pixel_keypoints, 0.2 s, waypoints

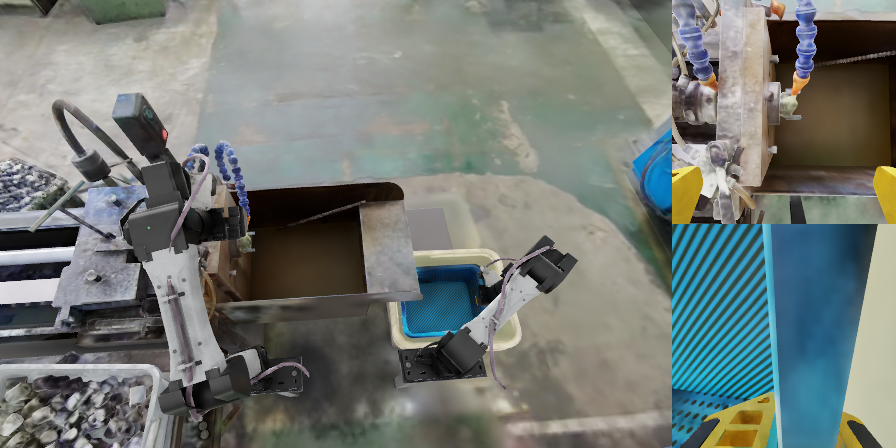R 525 279 1261, -14 48 86, 99 5 13, 4. L -257 -2 734, -2 -3 100, 100 -8 2, 94. Camera 1397, -1 -47 -88

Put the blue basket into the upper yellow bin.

R663600500639615499651616501 L356502500405495500351502500
